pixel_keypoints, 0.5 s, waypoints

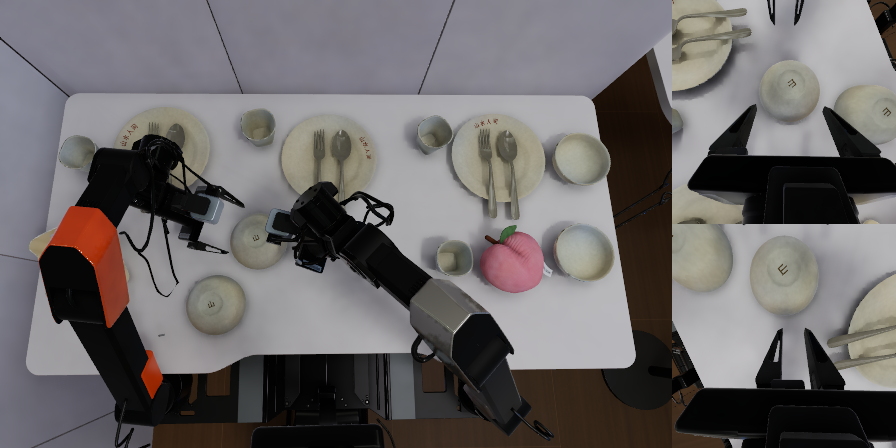R -72 33 791, -52 4 85, 28 -94 22, 25. L -203 7 800, 67 35 65, -27 94 -22, 93. Camera 850, 2 -23 -97

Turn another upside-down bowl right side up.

R486532514452550510459513511 L340471509387550508405464509
